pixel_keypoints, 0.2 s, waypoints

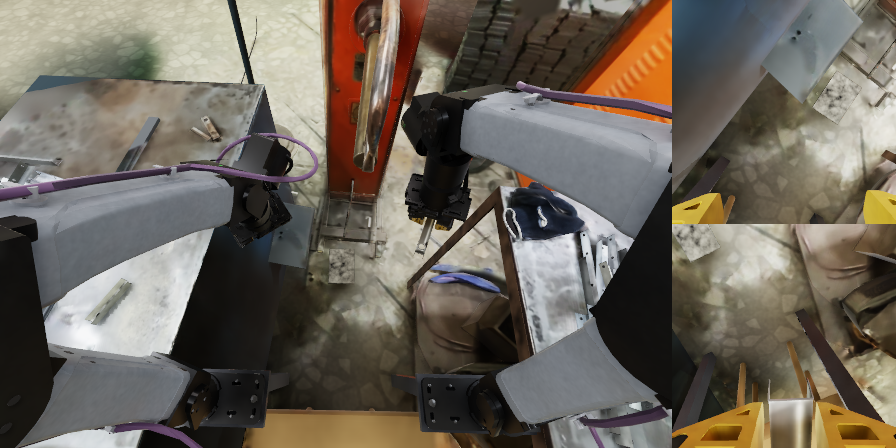R 178 -6 529, 15 48 86, 90 30 -32, 19. L -153 -3 576, -16 14 98, 84 -51 20, 55. Camera 539, -1 -45 -89

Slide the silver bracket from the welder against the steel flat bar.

R605437495584490496601498501 L430493461456475464421505481
